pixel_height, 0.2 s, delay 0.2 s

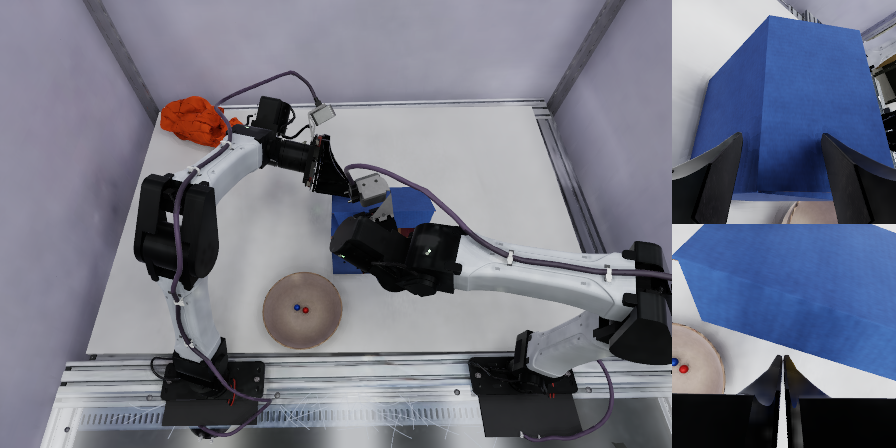R 50 667 347, -18 63 76, 95 -9 30, 0. L 10 664 475, 97 18 -15, 1 -68 -73, 65. Camera 855, -2 86 50, 100 2 0

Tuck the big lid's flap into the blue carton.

R361240209499500510500 L348183193505499500499
